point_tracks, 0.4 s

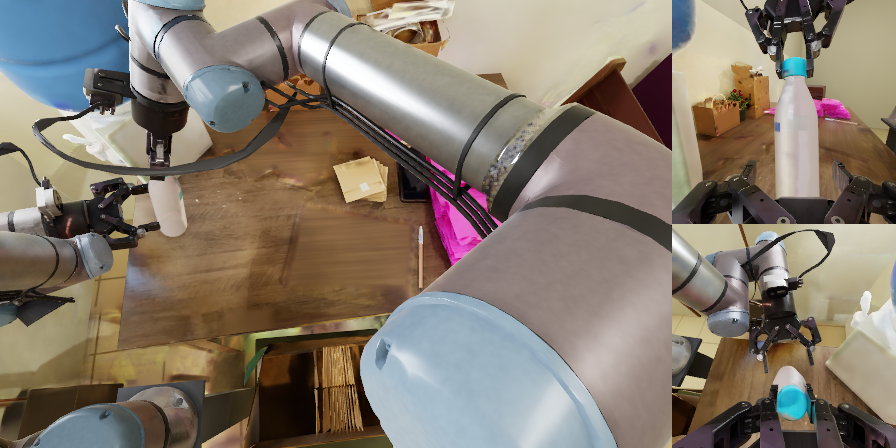R -316 -102 595, -43 53 74, -25 -85 46, 33. L -369 -36 689, 88 -23 42, 39 84 -37, 88. Camera 747, 4 -41 -91
0: (160.4, 114.3, 0.507)
1: (157.7, 178.0, 0.583)
2: (157.5, 154.9, 0.607)
10: (86.4, 219.2, 0.639)
11: (161.2, 228.5, 0.669)
12: (151.0, 185.4, 0.709)

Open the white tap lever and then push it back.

0: (136.1, 117.1, 0.492)
1: (162.2, 170.9, 0.594)
2: (162.2, 161.7, 0.602)
10: (54.5, 226.9, 0.604)
11: (136.6, 229.6, 0.640)
12: (121.6, 186.6, 0.677)
